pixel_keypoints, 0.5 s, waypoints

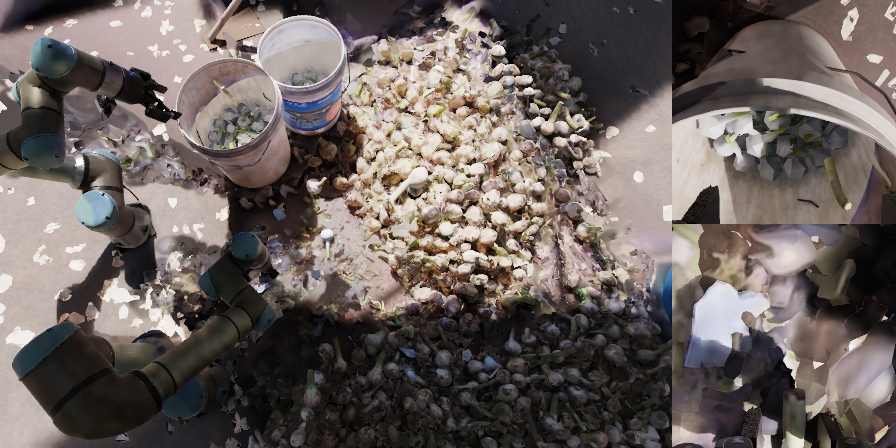R -235 141 1304, 0 27 96, -72 -67 18, 34. L -443 -327 1049, 42 1 91, -49 -83 24, 88. Camera 1352, 0 -26 -96

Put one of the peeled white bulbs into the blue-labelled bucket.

R426564435443589437423557444 L324328476357330476364374483
